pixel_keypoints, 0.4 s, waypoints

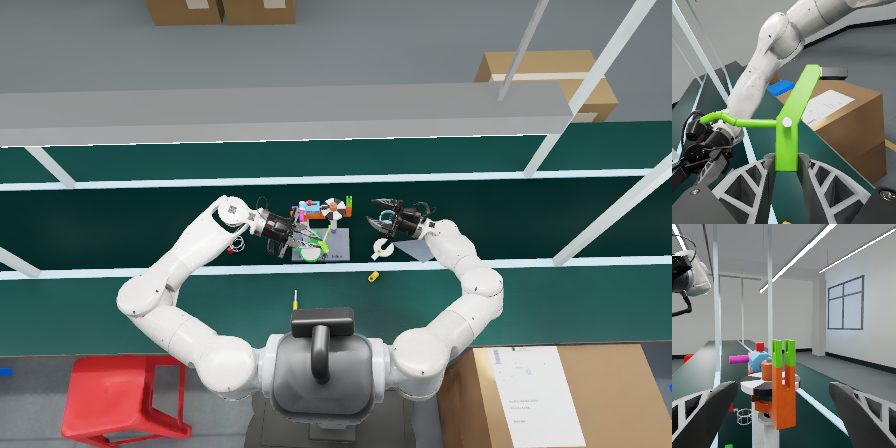R 118 -43 1290, -94 -34 4, 32 -82 48, 68. L -54 55 1110, 92 37 14, -34 92 -16, 13. Camera 1395, -1 -50 -86

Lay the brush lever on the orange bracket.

R568499500531499498538464502 L446494453482522488485514480
